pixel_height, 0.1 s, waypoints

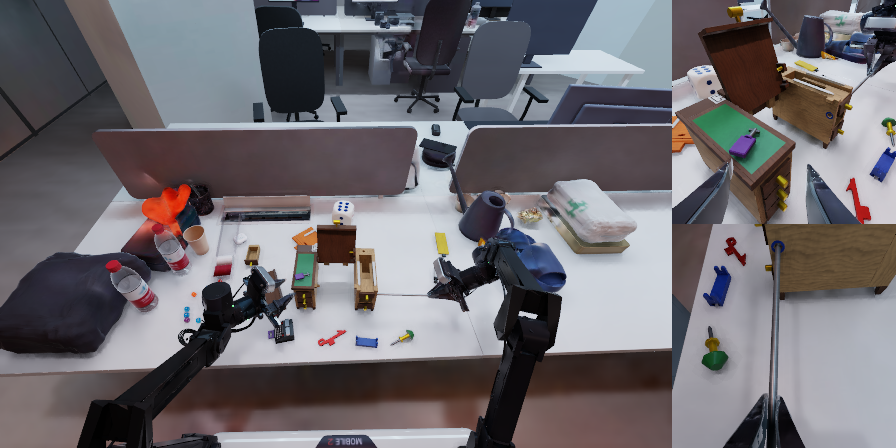R 296 767 448, -77 64 -4, 2 9 100, 5. L -127 682 414, 76 21 62, 63 1 -78, 50. Camera 865, 1 72 69, 100 -1 0

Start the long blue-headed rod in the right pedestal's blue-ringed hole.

R432294098500500500495 L286289183500500500501
